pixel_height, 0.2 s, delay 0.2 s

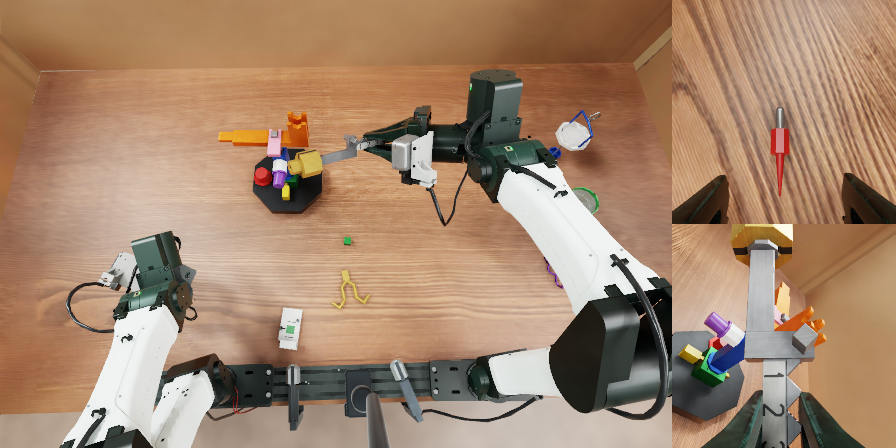R 55 520 315, -95 26 18, -7 -74 67, 18. L -350 736 120, -50 84 22, 38 -2 92, 56. Camera 785, -1 95 32, 100 1 0

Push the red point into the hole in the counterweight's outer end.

R372142266500500500487 L162286030498502500499
